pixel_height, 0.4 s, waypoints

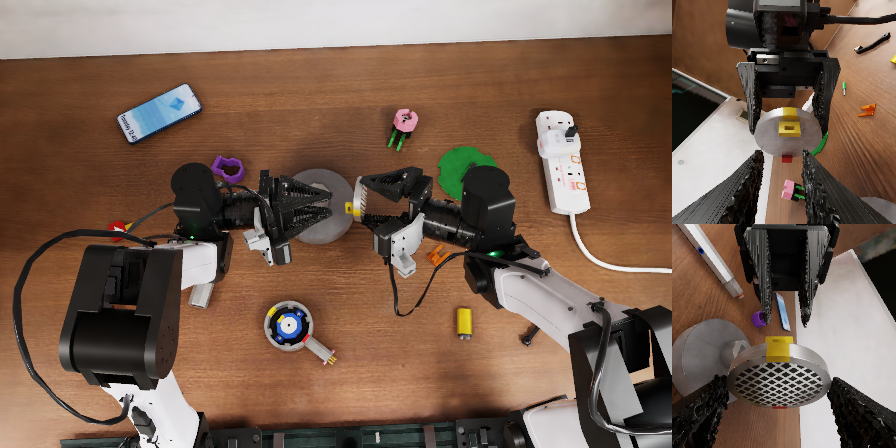R 40 740 316, -89 25 39, -3 -87 49, 67. L -27 732 308, 100 0 7, 4 87 -49, 30. Camera 906, -1 94 35, 100 1 0

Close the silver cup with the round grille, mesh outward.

R369200167501502500486 L313211174499503500501
